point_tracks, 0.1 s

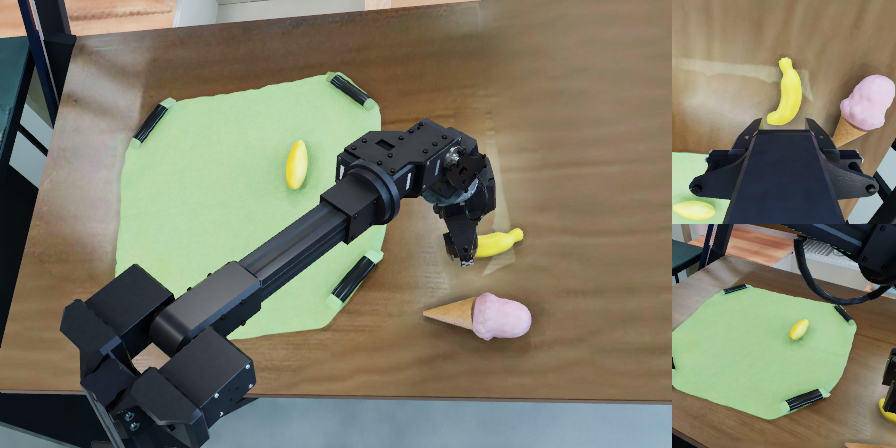R 113 5 740, 19 43 88, 14 88 -46, 39. Camera 730, -21 -41 -89
0: (448.4, 166.1, 0.634)
1: (449.8, 201.7, 0.754)
2: (463.2, 257.1, 0.727)

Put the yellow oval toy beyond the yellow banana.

0: (414.2, 143.0, 0.636)
1: (416.4, 181.7, 0.756)
2: (440.0, 234.5, 0.728)
